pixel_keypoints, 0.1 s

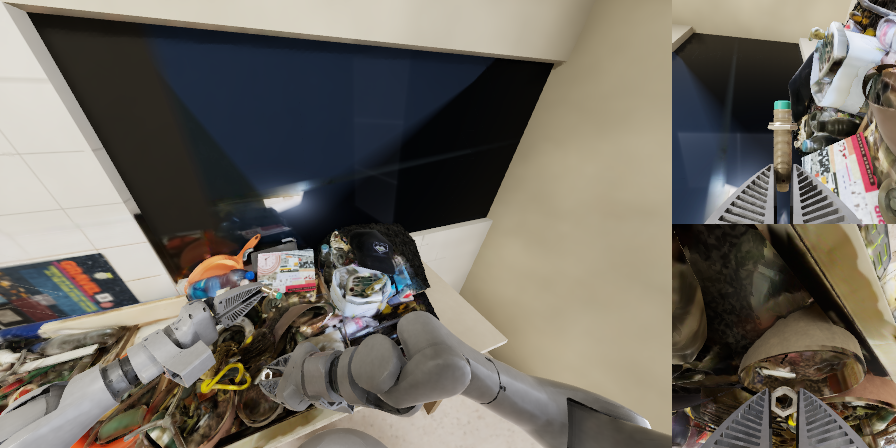R -159 360 456, -70 45 56, -30 52 -80, 23. L -206 173 509, 60 -32 73, 1 92 40, 13. Base. Camera 711, 0 -86 -50

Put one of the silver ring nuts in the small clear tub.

R459725512435714506427740520 L374644500424602495422593505 B500500500
